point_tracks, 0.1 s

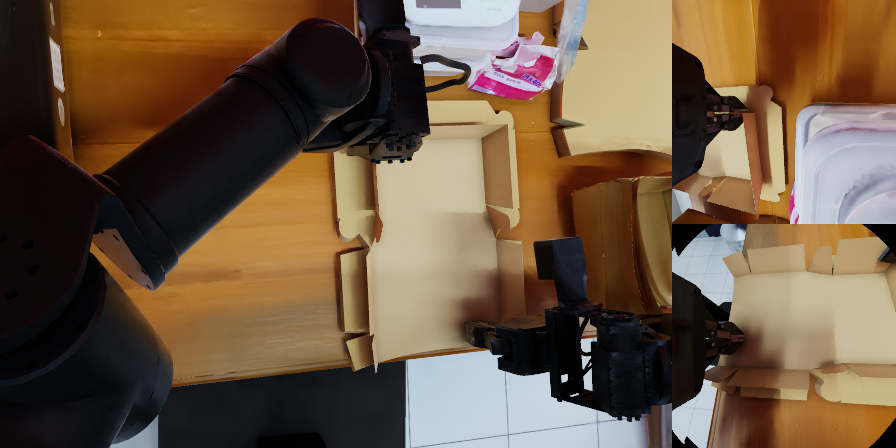R 186 145 734, -46 3 89, 88 -6 46, 0. L 47 -94 684, -2 11 99, 100 -6 3, 2. Camera 700, 24 -2 -97
0: (547.5, 347.6, 0.628)
1: (469.5, 333.5, 0.730)
2: (481.0, 331.2, 0.739)
10: (384.2, 119.2, 0.564)
11: (382.2, 147.8, 0.684)
12: (364.8, 148.8, 0.683)

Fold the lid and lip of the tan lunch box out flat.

0: (549.2, 347.6, 0.626)
1: (470.9, 333.5, 0.728)
2: (482.4, 331.2, 0.737)
10: (384.4, 119.2, 0.564)
11: (381.7, 147.8, 0.684)
12: (365.7, 148.7, 0.683)
